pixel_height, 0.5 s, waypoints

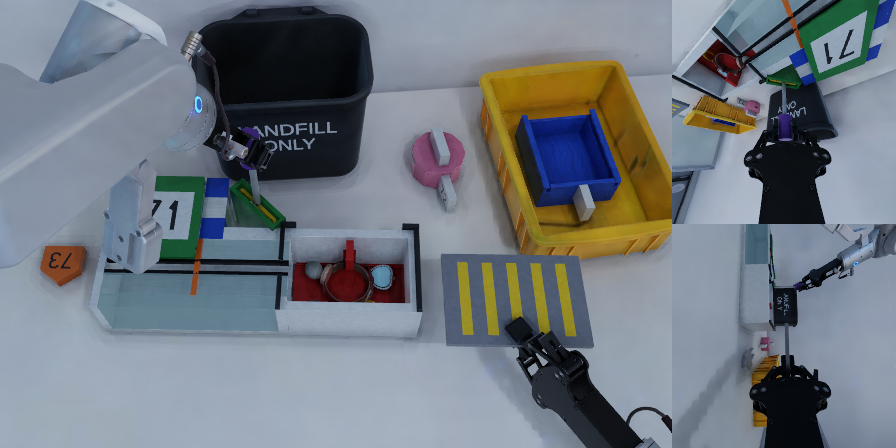R 171 639 259, -56 -1 83, 0 -100 -1, 6. L -87 571 424, 25 87 42, -86 0 52, 22. Camera 744, 0 86 51, 100 0 0

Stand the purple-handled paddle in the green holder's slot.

R519334104499501499494 L247153170499500500518
